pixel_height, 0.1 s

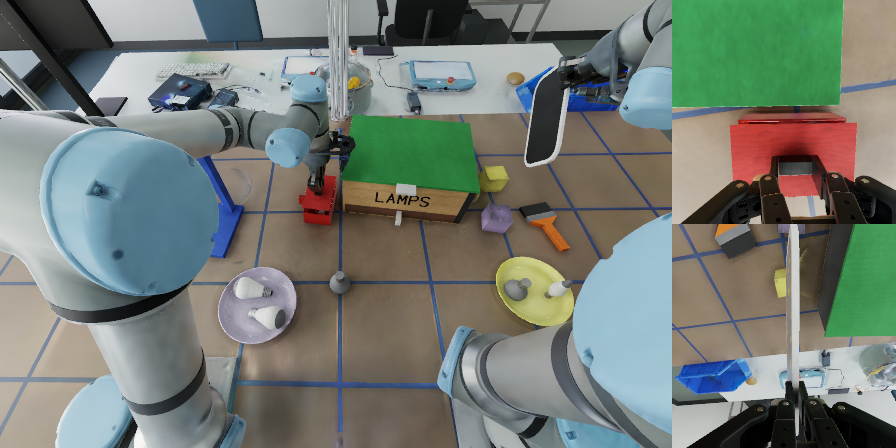R 476 362 584, 9 79 61, -99 0 15, 7. L -64 652 563, 0 100 0, -16 0 -99, 34. Camera 750, -2 83 55, 100 2 0

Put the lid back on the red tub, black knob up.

R569083388500500500493 L319188093500500500466
